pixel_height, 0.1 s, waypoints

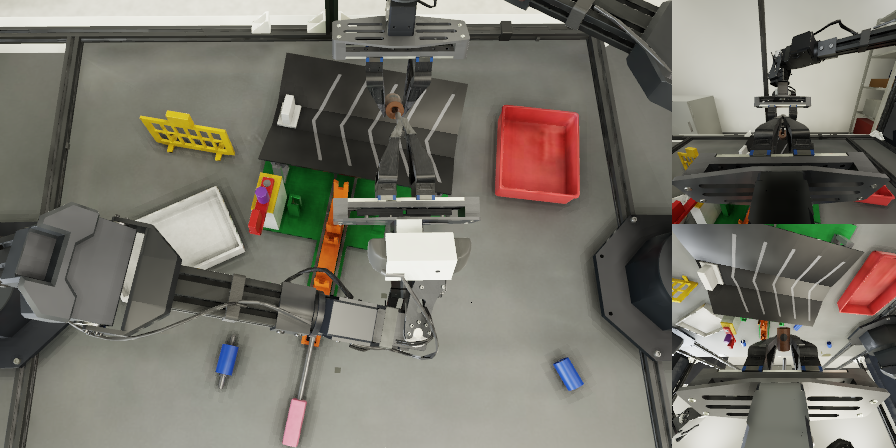R 69 606 346, 0 91 -41, 100 0 0, 20. L 69 537 271, -1 -22 98, 100 0 1, 4. Camera 780, 0 95 30, 100 0 0

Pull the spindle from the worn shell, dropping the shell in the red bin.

R408098154499499500480 L402133243499501500496
